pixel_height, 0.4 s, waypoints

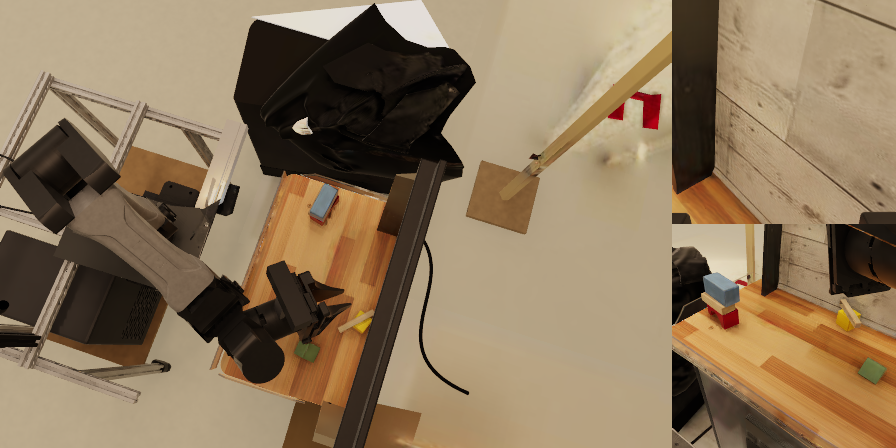R 6 850 73, 88 29 39, 44 -16 -88, 23. Camera 962, 0 97 23, 100 0 0

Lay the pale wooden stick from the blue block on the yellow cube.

R340302106502501501499
